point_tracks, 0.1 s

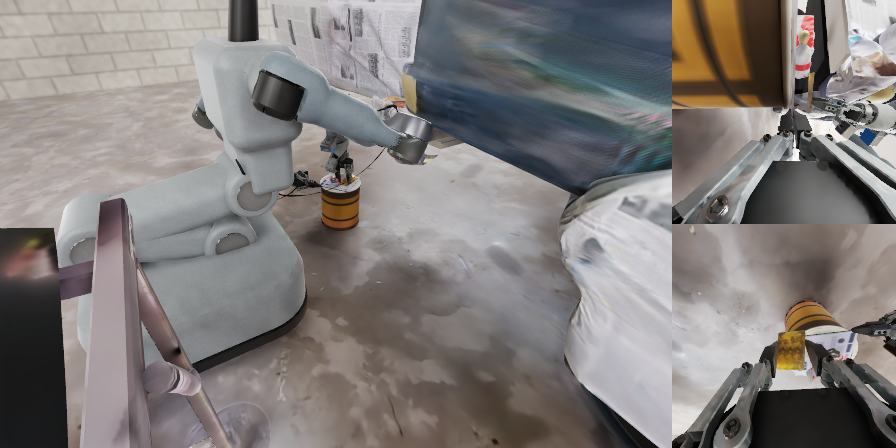R 33 -170 1320, 14 66 74, -87 -27 41, 40. L -73 -166 1431, 89 26 -38, -1 -82 -57, 2. Camera 893, 0 -82 -57
0: (340.6, 157.2, 1.232)
1: (350.9, 183.2, 1.308)
2: (337.8, 179.9, 1.332)
10: (296.0, 180.1, 1.477)
11: (319.1, 183.6, 1.424)
12: (319.3, 188.2, 1.437)

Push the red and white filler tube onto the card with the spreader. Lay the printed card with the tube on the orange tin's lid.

0: (340.3, 157.0, 1.233)
1: (346.2, 181.9, 1.317)
2: (341.8, 180.8, 1.325)
10: (296.0, 179.9, 1.476)
11: (319.1, 183.7, 1.424)
12: (319.3, 187.8, 1.435)
